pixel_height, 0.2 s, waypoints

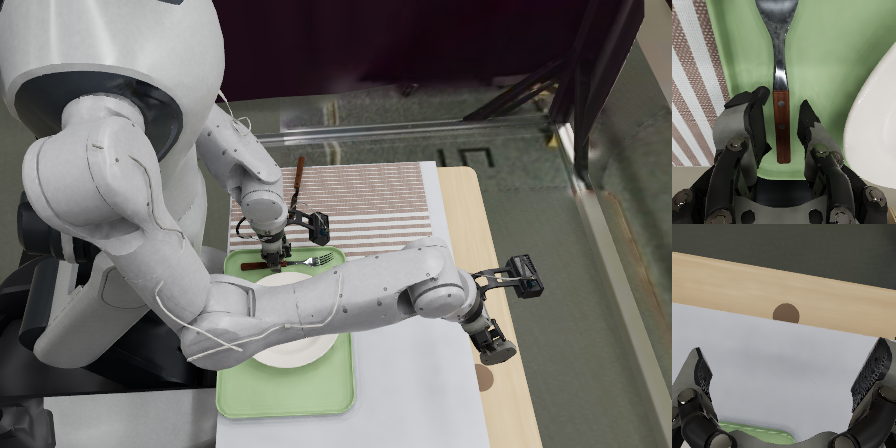R 278 1006 520, 55 83 11, 22 -1 -97, 121. L -118 1181 764, 5 100 1, 8 0 -100, 22. Camera 1202, 1 81 59, 100 -1 0

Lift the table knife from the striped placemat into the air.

R492328195500500500497 L277262022500501500502
